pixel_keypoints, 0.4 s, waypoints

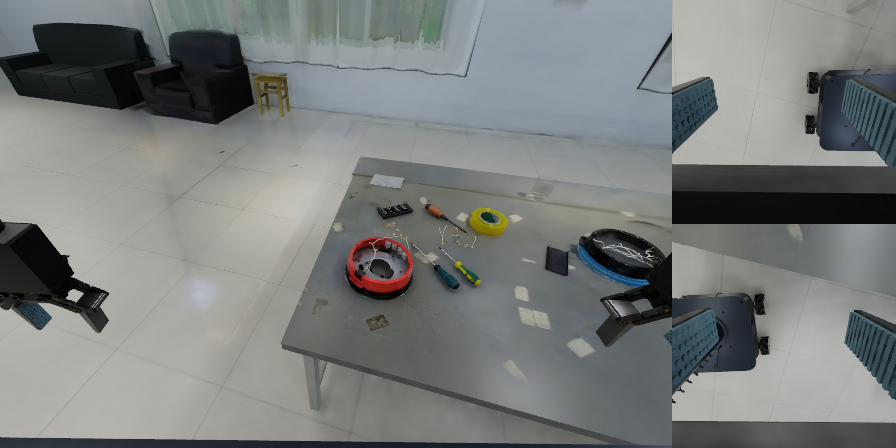R 436 171 422, 0 78 63, 100 5 -5, 84. L -435 169 483, -4 77 63, 100 5 0, 84. Base. Camera 793, 1 -77 -64

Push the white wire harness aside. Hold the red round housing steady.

R859597500 L196580500272653500209649500 B517489517
